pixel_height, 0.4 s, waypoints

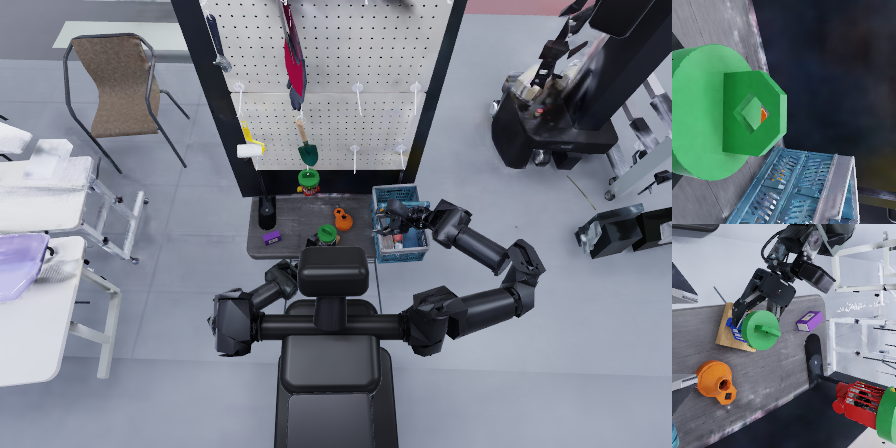R 151 1199 621, -70 68 22, 20 -11 97, 53. L -44 1411 663, 46 35 82, 87 0 -49, 62. Camera 1480, 0 89 46, 100 0 0

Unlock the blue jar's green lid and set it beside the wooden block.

R363225254492513490501 L327238069500500500459
